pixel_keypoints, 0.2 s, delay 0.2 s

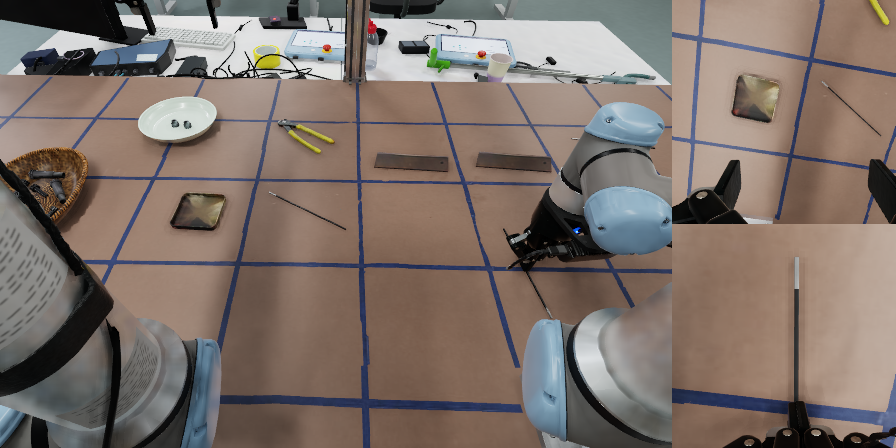R 364 76 701, -1 65 76, -99 8 -8, 2. L -225 -289 548, 3 66 75, 99 -15 9, 88. Camera 591, 1 -65 -76

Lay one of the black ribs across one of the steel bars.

R730436414702511425693512426 L318102500389207500311218500
